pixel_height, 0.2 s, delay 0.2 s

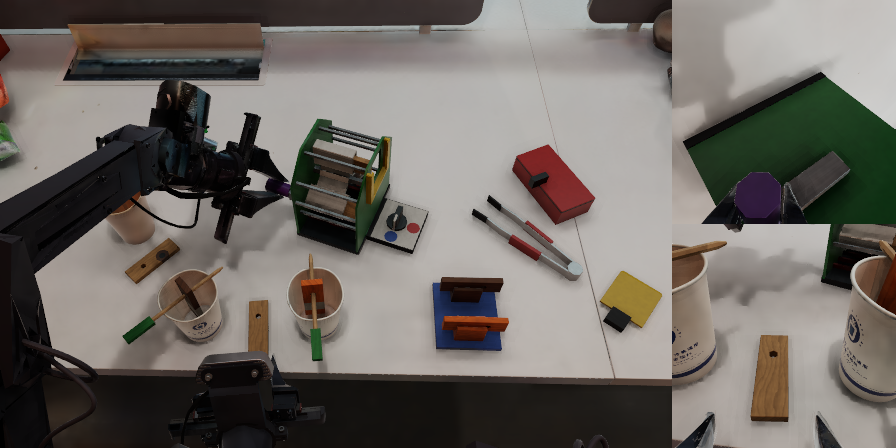R -125 662 249, -7 34 94, 100 0 7, 45. L -104 627 500, 60 72 35, 31 -61 73, 18. Camera 711, -3 82 57, 100 4 0

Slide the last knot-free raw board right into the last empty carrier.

R253362043500500500501 L279189083499501500487
